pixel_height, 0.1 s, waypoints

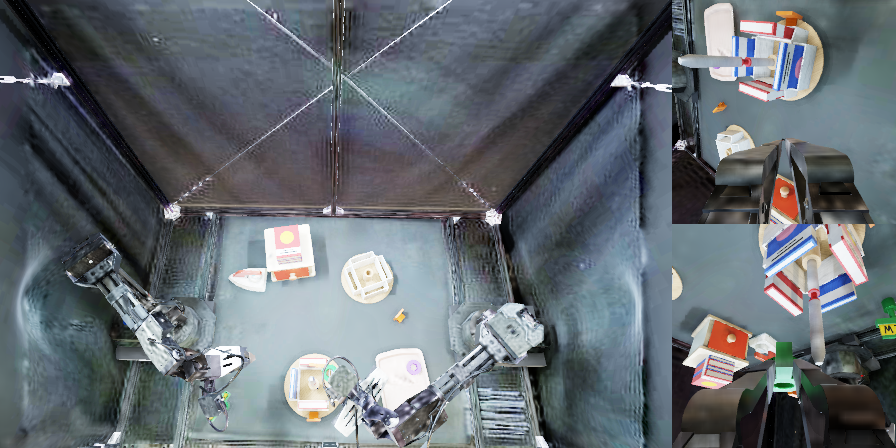R 34 973 58, -46 78 43, -65 3 -76, 11. L -197 1020 119, 57 81 9, -80 58 -14, 0. Camera 1256, 2 90 44, 100 -2 0

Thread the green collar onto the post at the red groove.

R333387295498489503489 L250360232501501501500
